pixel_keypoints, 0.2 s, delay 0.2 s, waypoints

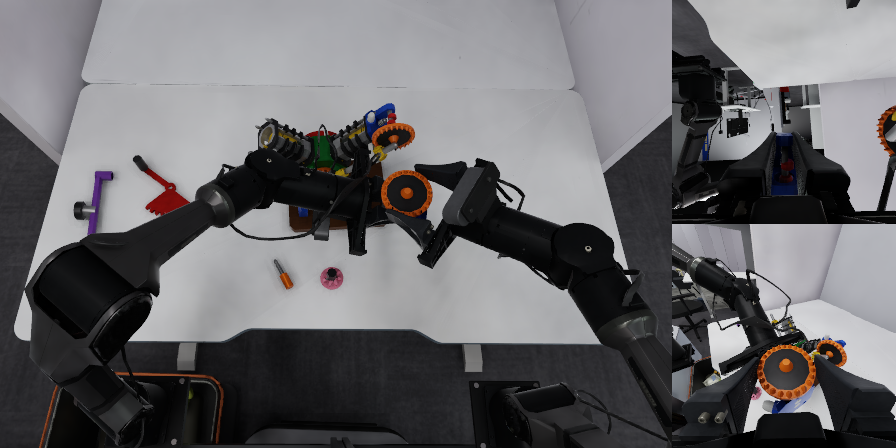R 103 -42 616, -77 -36 52, 54 -80 24, 71. L 100 -21 681, 91 19 37, 6 -94 33, 20. Camera 849, 2 -39 -92

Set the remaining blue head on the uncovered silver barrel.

R652502513563478521581437505 L494455498564471495564489504
